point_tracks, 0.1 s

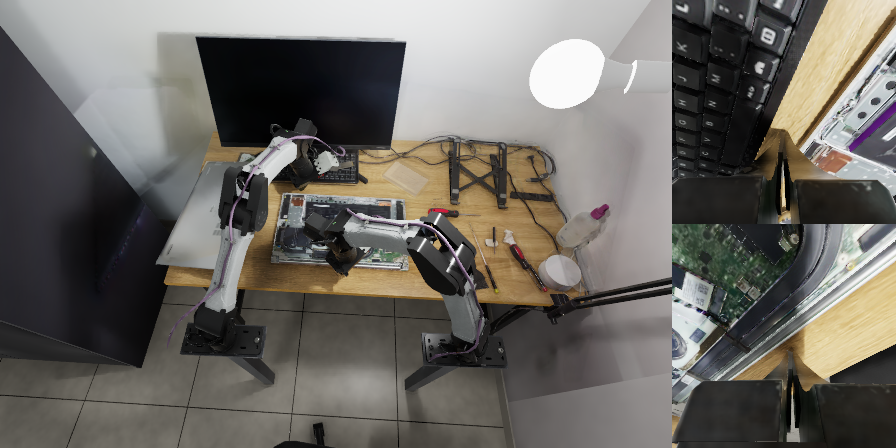R 15 133 1004, 15 35 93, 69 64 -35, 0. L -111 -122 1156, 21 35 91, 34 85 -40, 0. Camera 945, 1 -51 -86
0: (335.0, 259.8, 0.893)
1: (338.8, 268.1, 1.008)
2: (343.6, 272.9, 1.001)
10: (290.3, 169.3, 1.046)
11: (303.4, 189.6, 1.152)
12: (301.5, 184.7, 1.160)

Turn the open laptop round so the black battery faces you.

0: (338.8, 260.5, 0.882)
1: (341.8, 268.6, 0.996)
2: (346.7, 273.5, 0.990)
10: (287.6, 173.7, 1.029)
11: (299.5, 196.9, 1.131)
12: (297.7, 192.1, 1.140)
